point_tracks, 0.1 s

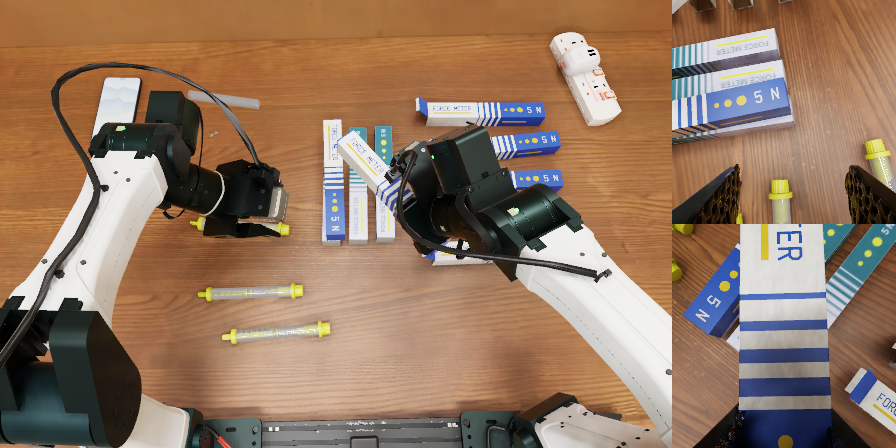R 107 -20 688, -32 -7 94, 78 -58 22, 32. L -91 -12 689, 68 25 69, -14 97 -22, 50. Camera 801, -1 -34 -94
0: (456.6, 214.5, 0.575)
1: (396.6, 220.7, 0.682)
2: (423.2, 200.2, 0.694)
10: (201.5, 190.8, 0.606)
11: (269.6, 238.9, 0.681)
12: (277.5, 192.6, 0.696)

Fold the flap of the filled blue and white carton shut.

0: (427.3, 201.0, 0.579)
1: (381.1, 197.9, 0.692)
2: (411.5, 186.2, 0.699)
10: (180.2, 206.7, 0.600)
11: (246.3, 252.9, 0.684)
12: (253.4, 206.4, 0.700)
